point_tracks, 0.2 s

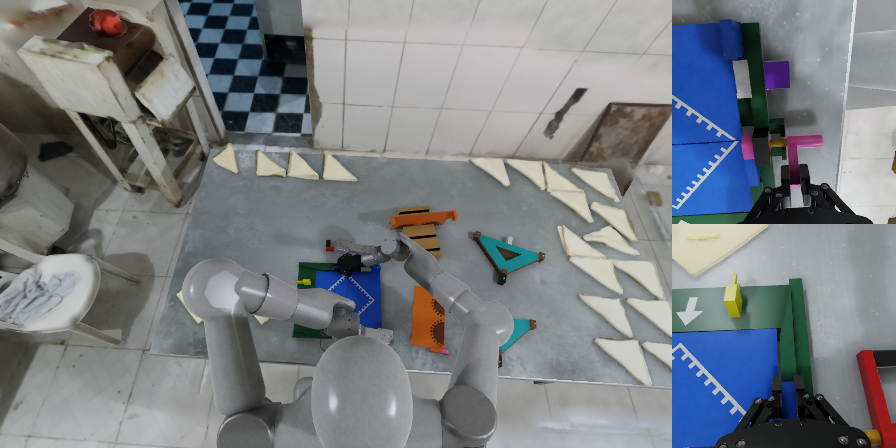R 0 159 1286, -75 30 58, 2 -88 48, 12. L 19 378 1122, 1 48 88, -3 88 -48, 9. Camera 1227, 0 -49 -87
0: (362.3, 259.8, 1.215)
1: (335.8, 271.9, 1.278)
2: (336.0, 263.7, 1.293)
10: (341.9, 335.5, 1.017)
11: (341.8, 348.1, 1.115)
12: (342.0, 338.6, 1.130)

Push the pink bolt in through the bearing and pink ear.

0: (362.3, 259.9, 1.215)
1: (335.8, 270.4, 1.281)
2: (336.0, 265.2, 1.290)
10: (342.0, 332.8, 1.022)
11: (342.0, 344.1, 1.122)
12: (342.1, 337.6, 1.132)
